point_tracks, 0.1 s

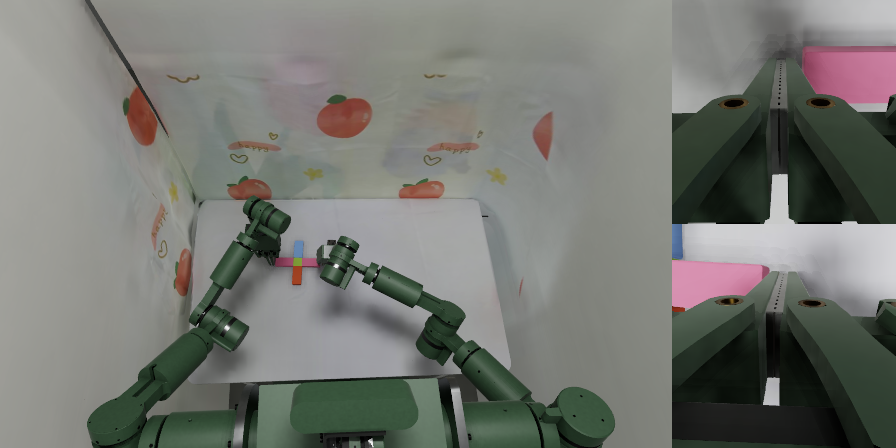R -38 128 1322, -20 22 95, 98 6 19, 0. L -217 124 1327, 0 50 87, 100 1 -1, 0. Camera 1271, 0 -43 -90
0: (331.4, 257.0, 1.207)
1: (321.7, 262.0, 1.320)
2: (327.5, 262.2, 1.324)
10: (265.9, 244.6, 1.223)
11: (274.5, 260.7, 1.327)
12: (268.6, 260.7, 1.327)

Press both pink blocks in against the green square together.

0: (333.0, 255.4, 1.196)
1: (323.0, 260.5, 1.308)
2: (328.9, 260.8, 1.312)
10: (263.5, 242.9, 1.211)
11: (272.4, 259.3, 1.315)
12: (266.4, 259.2, 1.315)
